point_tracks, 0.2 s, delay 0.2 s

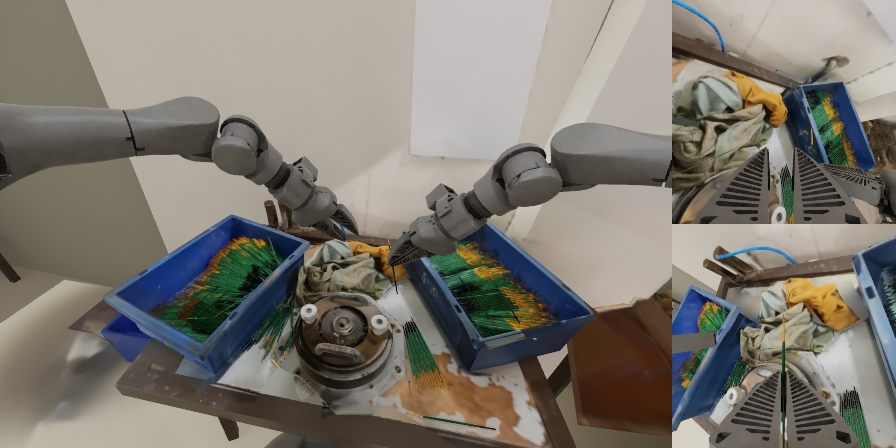R 139 90 668, -48 51 72, 87 35 33, 3. L 32 23 677, 58 47 67, 81 -36 -46, 31. Base. Camera 636, 2 -85 -53
0: (427.5, 237.5, 0.582)
1: (388.6, 259.0, 0.664)
2: (396.1, 261.9, 0.672)
10: (318.7, 208.9, 0.597)
11: (357.4, 229.7, 0.665)
12: (340.3, 236.7, 0.688)
base: (0.000, 0.000, 0.000)

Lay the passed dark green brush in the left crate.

0: (409.3, 235.9, 0.578)
1: (370.9, 255.5, 0.661)
2: (377.4, 258.5, 0.668)
10: (318.8, 208.9, 0.597)
11: (357.6, 229.6, 0.665)
12: (340.1, 236.8, 0.688)
